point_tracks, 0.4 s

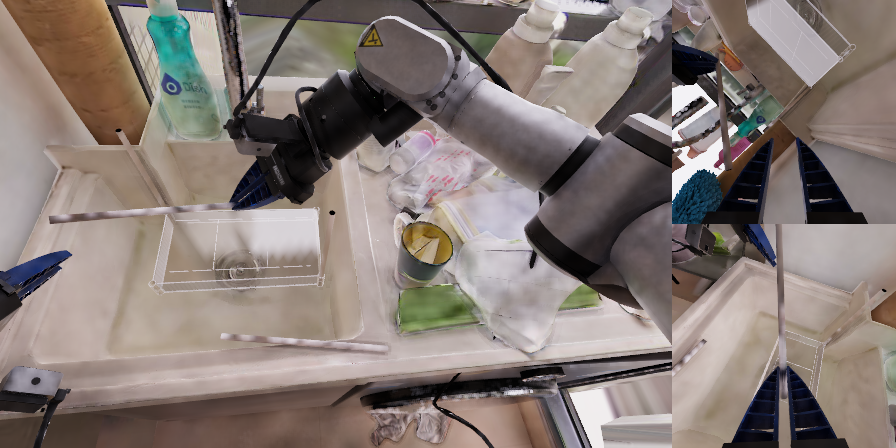R -145 -33 494, -78 52 35, -42 -84 34, 8. L -347 49 398, 15 -47 87, -72 55 42, 29. Camera 507, 12 -54 -83
0: (298.8, 154.6, 0.452)
1: (243.6, 209.8, 0.489)
2: (237.7, 194.5, 0.499)
10: (-69.4, 340.4, 0.293)
11: (44.6, 273.6, 0.408)
12: (58.8, 253.5, 0.388)

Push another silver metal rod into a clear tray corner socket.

0: (298.7, 153.3, 0.451)
1: (242.2, 206.1, 0.490)
2: (238.0, 195.2, 0.496)
10: (-20.9, 331.6, 0.302)
11: (80.8, 258.1, 0.410)
12: (89.5, 238.2, 0.382)
